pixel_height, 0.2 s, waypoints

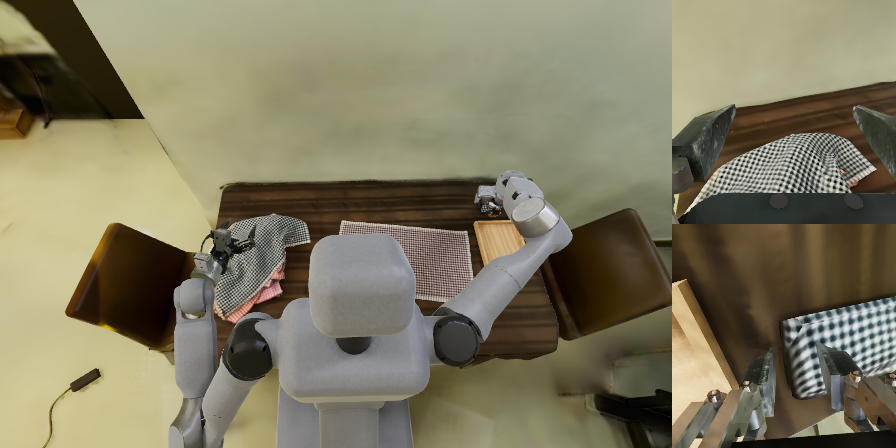R 635 1203 772, 17 95 28, 10 -30 95, 34. L -299 980 579, 24 26 94, 97 1 -26, 88. Camera 1214, 1 86 51, 100 -1 0

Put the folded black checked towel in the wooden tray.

R489211008500502500466
